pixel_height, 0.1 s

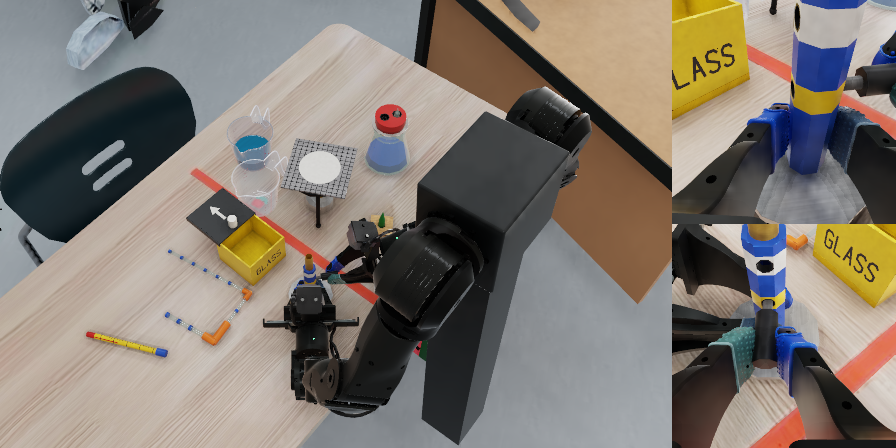R 2 1141 663, -86 47 -18, -20 0 98, 13. L -39 1171 657, -2 19 98, 100 0 2, 22. Camera 1206, 1 83 56, 100 -1 0

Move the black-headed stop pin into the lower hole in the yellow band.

R330275066500500501496 L313292025494501499478
